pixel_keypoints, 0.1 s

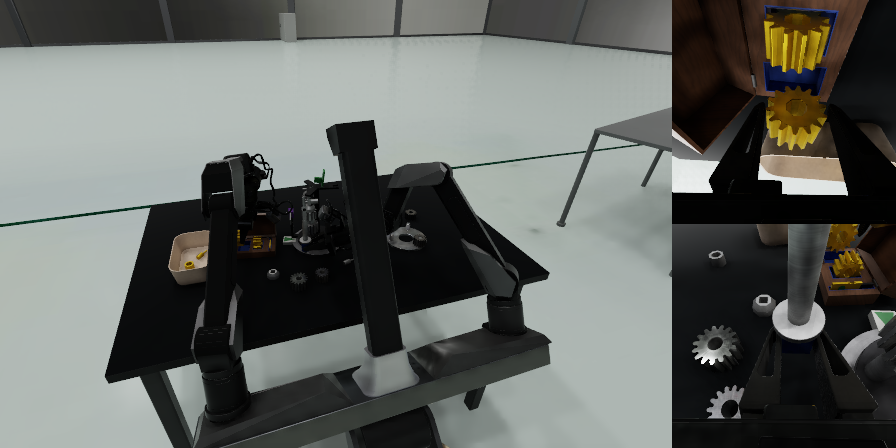R -86 63 1034, -95 27 14, -3 -54 84, 22. L -291 35 1104, -23 79 57, 12 61 -79, 50. Camera 680, 0 -85 -53

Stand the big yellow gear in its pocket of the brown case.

R510516500471535509471528491 L411470502406525506408507498
